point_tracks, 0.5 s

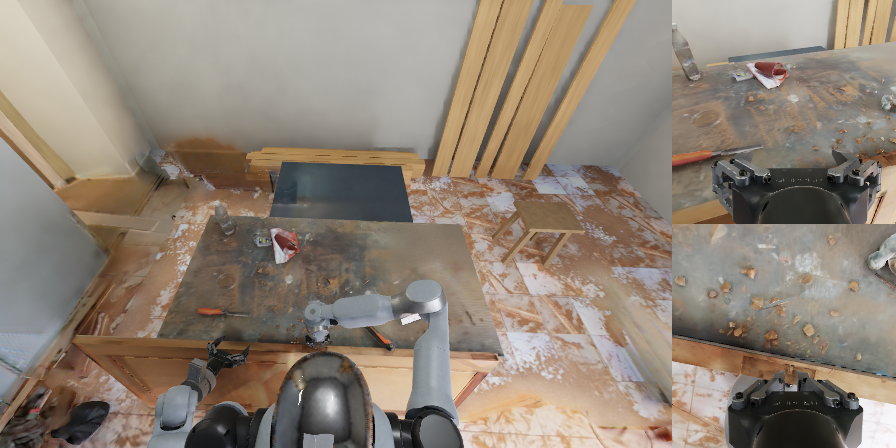R -72 497 1156, -3 66 75, 99 -10 12, 14. L -359 425 1046, 22 -23 95, 95 25 -16, 102. Camera 1251, 2 -66 -75
0: (317.5, 336.1, 1.066)
1: (313.9, 347.5, 1.154)
2: (322.4, 346.2, 1.159)
10: (217.7, 362.8, 0.933)
11: (252.9, 345.4, 1.036)
12: (223.1, 334.8, 1.056)

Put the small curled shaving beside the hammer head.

0: (317.7, 337.2, 1.075)
1: (314.1, 348.4, 1.163)
2: (322.5, 347.1, 1.167)
